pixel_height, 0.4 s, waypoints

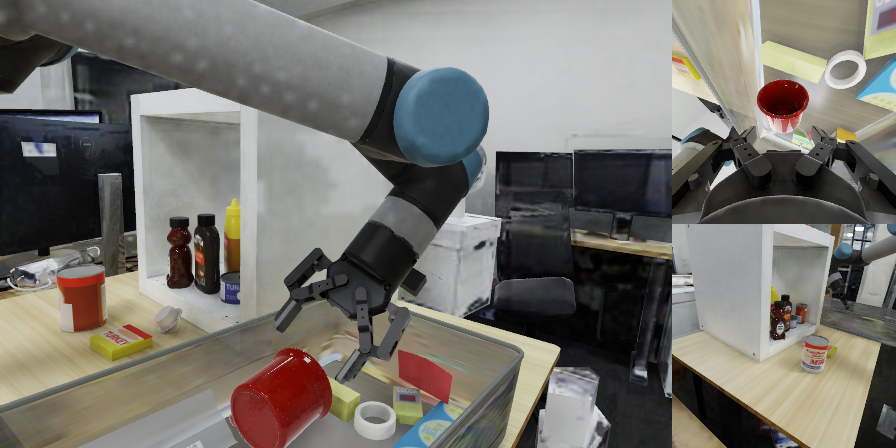R -19 222 427, -58 74 -35, 78 36 -51, 85. Camera 330, 1 18 98, 100 -4 0

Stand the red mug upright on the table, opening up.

R286394055501498499501
